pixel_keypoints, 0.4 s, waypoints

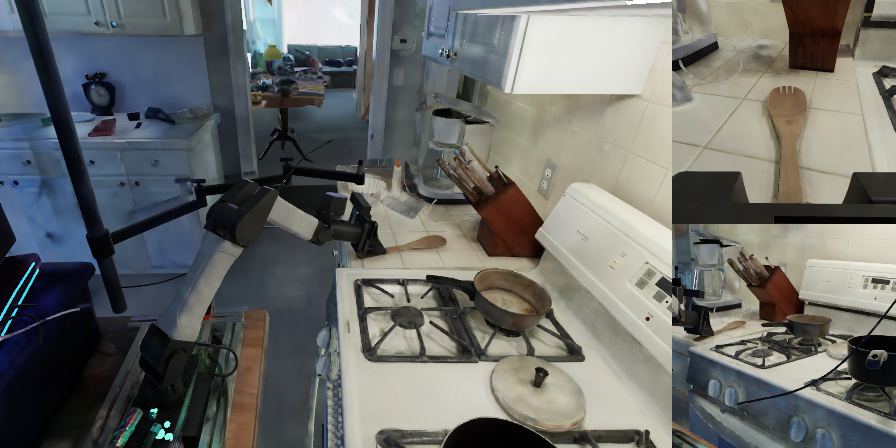R 127 73 1079, 92 13 37, 27 47 -84, 20. Camera 602, 1 -87 -49

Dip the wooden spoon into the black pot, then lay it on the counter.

R506532500540530513549550488
